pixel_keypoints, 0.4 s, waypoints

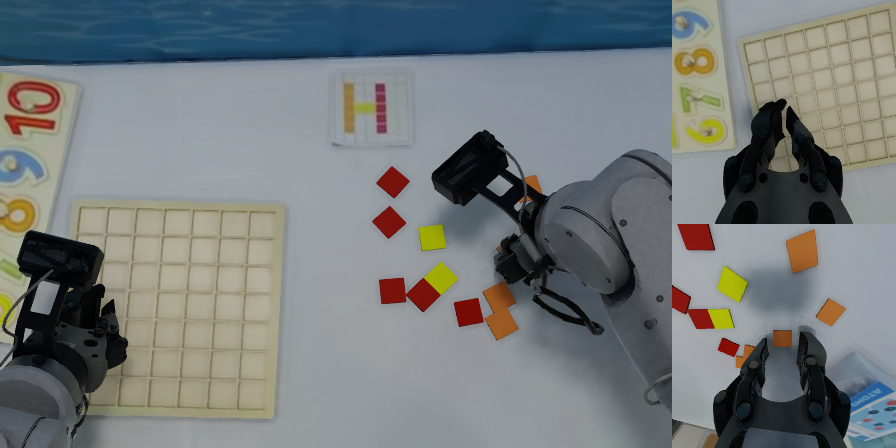R 187 24 1055, -17 11 98, 73 -66 20, 40. L -232 87 1028, 14 -39 91, 98 21 -6, 0. Camera 1031, 0 -29 -96

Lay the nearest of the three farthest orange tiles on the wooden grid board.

R723520506661564506698511505 L223726501279636501260631501
